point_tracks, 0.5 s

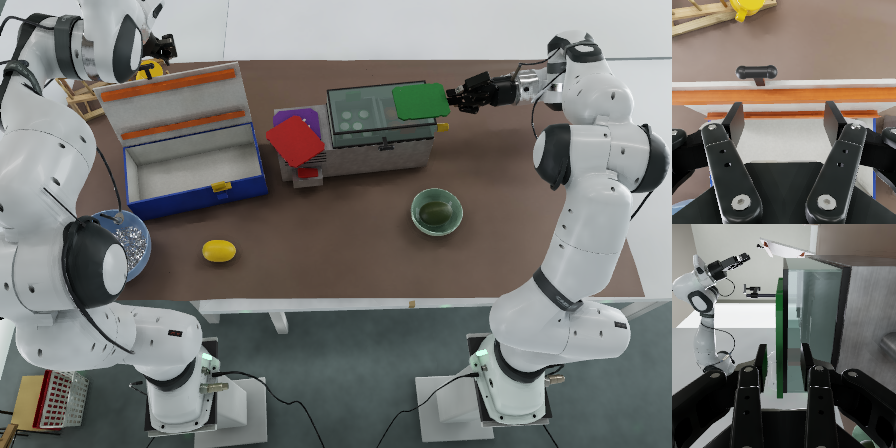R 294 -326 1243, -99 14 -7, 0 44 90, 31. L -418 -364 1092, -10 6 99, 97 -20 11, 66. Camera 1163, 0 -44 -90
0: (494.9, 92.1, 1.251)
1: (452.2, 90.7, 1.220)
2: (447.9, 104.2, 1.266)
10: (135.5, 40.4, 0.973)
11: (171.1, 60.4, 1.097)
12: (132.5, 66.6, 1.088)

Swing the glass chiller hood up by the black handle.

0: (490.4, 94.3, 1.247)
1: (447.2, 92.6, 1.217)
2: (443.2, 106.1, 1.263)
10: (175.8, 60.4, 0.977)
11: (207.0, 76.4, 1.101)
12: (168.8, 82.4, 1.092)
